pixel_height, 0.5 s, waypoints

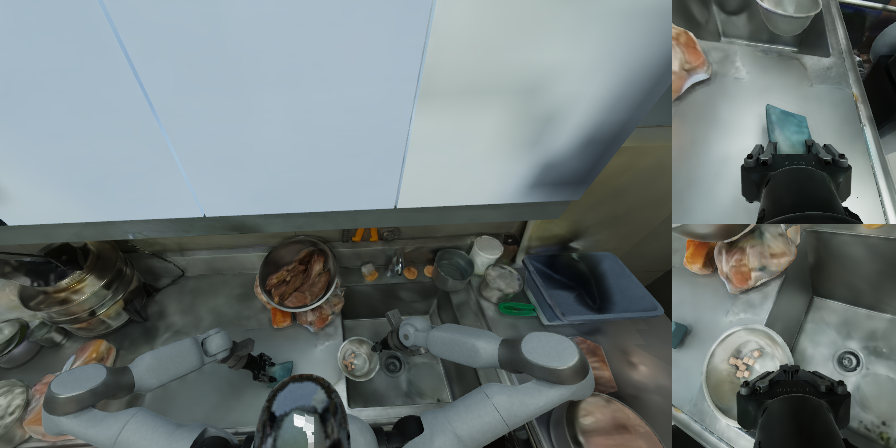R 124 1135 415, -34 92 18, 88 24 41, 2. L -230 1191 340, 58 81 -7, 9 -15 -99, 39. Camera 1569, -1 73 68, 100 1 0

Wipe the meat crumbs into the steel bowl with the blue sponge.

R336344423498499499498 L279375378500500500486
